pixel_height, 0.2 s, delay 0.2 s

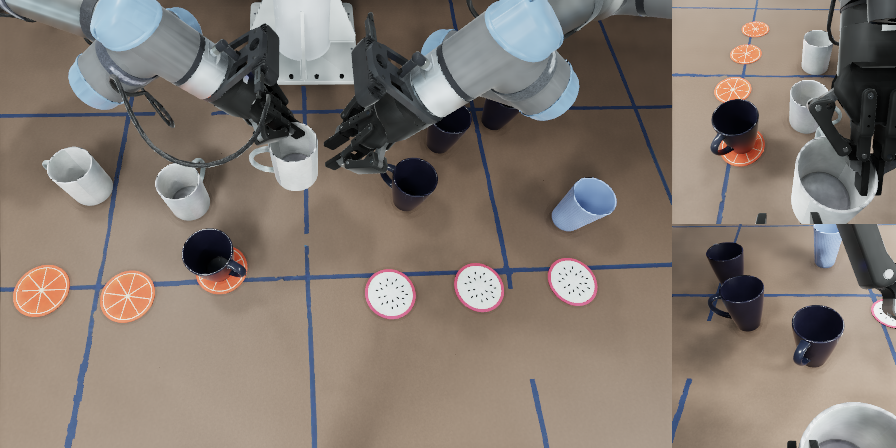R -40 603 437, 64 77 3, 5 0 -100, 11. L 21 549 356, -64 77 -4, -5 0 100, 33. Camera 808, 4 92 40, 100 -5 0

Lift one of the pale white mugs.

R308135206500499500489 L334153259500500500501
